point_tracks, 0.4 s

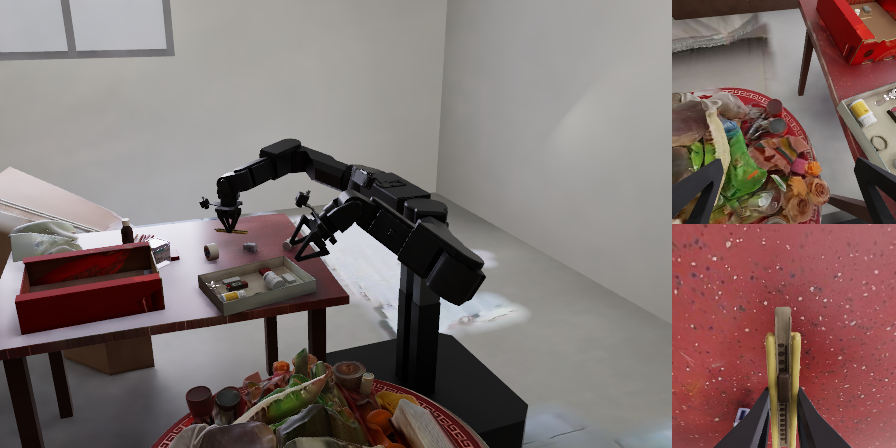R -374 18 2092, -1 94 34, 21 -33 92, 19. L -94 60 1430, -78 63 7, -19 -34 92, 99. Base. Camera 803, 0 -94 -34
0: (228.4, 196.6, 2.051)
1: (228.3, 231.0, 2.074)
2: (232.4, 227.2, 2.110)
10: (335.5, 217.5, 1.422)
11: (293.9, 239.8, 1.485)
12: (300.4, 258.3, 1.375)
base: (0.000, 0.000, 0.000)

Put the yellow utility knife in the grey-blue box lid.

0: (227.8, 191.7, 2.019)
1: (228.8, 225.6, 2.052)
2: (230.8, 223.6, 2.070)
10: (335.5, 217.6, 1.422)
11: (293.9, 239.9, 1.485)
12: (300.4, 258.3, 1.375)
